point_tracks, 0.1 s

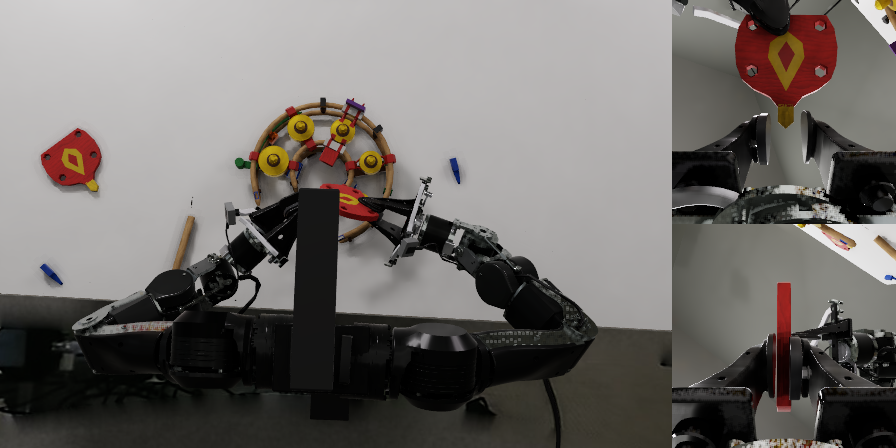R 45 -31 1394, -93 -37 3, -33 86 40, 10. L -54 -34 1356, 72 -68 -12, -32 -49 81, 28. Camera 1560, 0 -15 -99
0: (429.8, 232.3, 1.390)
1: (365.8, 197.9, 1.388)
2: (359.7, 213.4, 1.400)
10: (249.8, 253.0, 1.371)
11: (298.2, 196.2, 1.376)
12: (306.9, 210.3, 1.337)

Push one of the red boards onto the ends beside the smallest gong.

0: (429.8, 232.4, 1.390)
1: (364.7, 200.6, 1.390)
2: (360.7, 211.0, 1.398)
10: (251.2, 251.7, 1.370)
11: (299.5, 194.7, 1.375)
12: (308.5, 209.1, 1.335)
